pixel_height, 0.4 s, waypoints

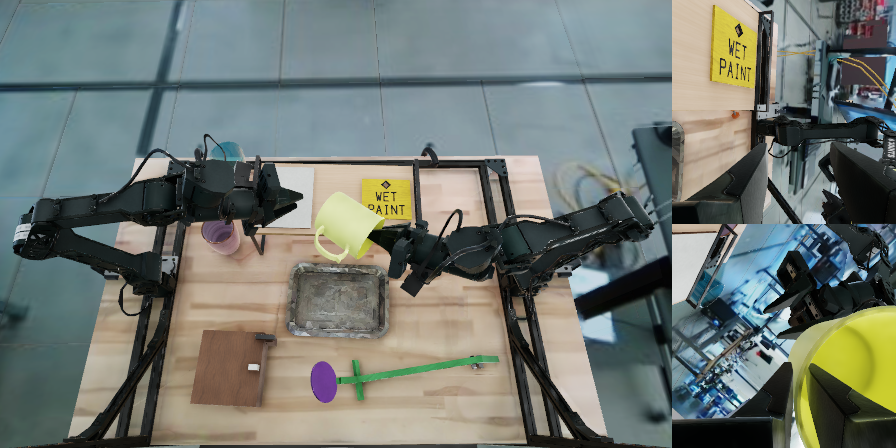R 58 669 292, -91 19 37, -39 -71 -58, 7. L -88 700 373, 87 42 27, 42 -91 8, 34. Camera 1038, -1 91 42, 100 1 0

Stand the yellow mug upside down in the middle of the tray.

R372233369500500500493 L291242428469541469502
